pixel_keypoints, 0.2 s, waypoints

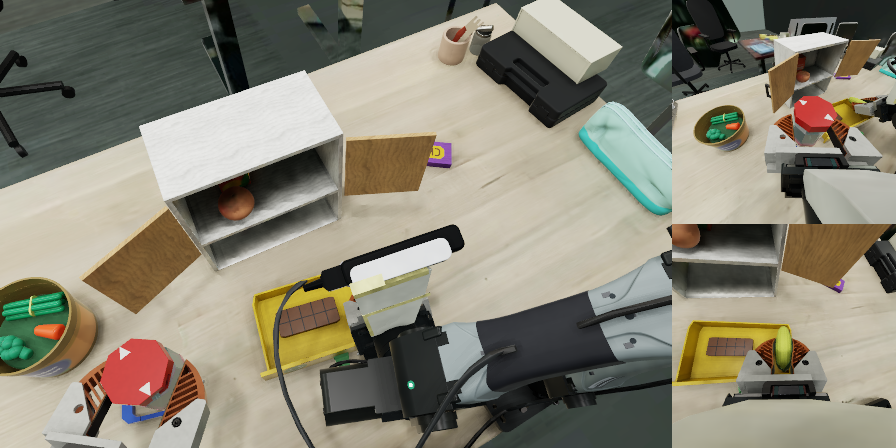R 66 98 618, -11 -39 91, 94 -33 -3, 33. L -204 169 468, 11 -69 72, 99 11 -5, 63. Camera 659, 0 -46 -89

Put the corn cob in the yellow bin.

R563679509529609509559593507 L265884500350729501292717499
